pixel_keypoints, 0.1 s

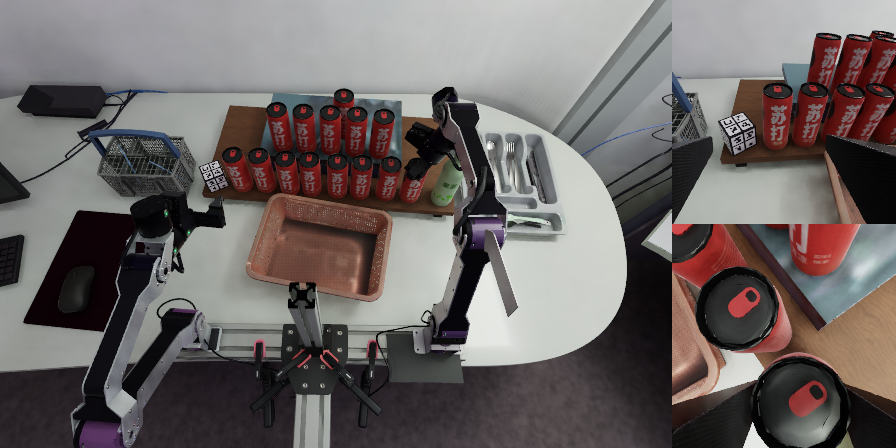R 213 -141 940, -19 32 93, 67 -66 36, 55. L -310 -60 816, 10 -59 80, 99 10 -5, 88. Camera 940, 0 -47 -88

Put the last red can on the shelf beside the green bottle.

R600388503576428510583416495 L342508500390464500342458500
